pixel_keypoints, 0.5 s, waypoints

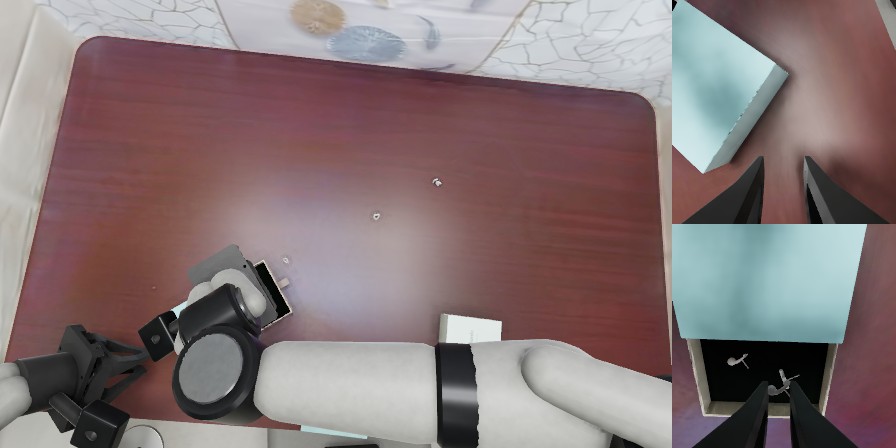R -124 96 518, -4 17 98, -53 -84 13, 12. L -264 186 500, 49 12 86, -40 91 10, 23. Camera 590, 4 -18 -98

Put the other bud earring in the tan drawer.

R389604539414611531406593528 L199737496299726498311681497
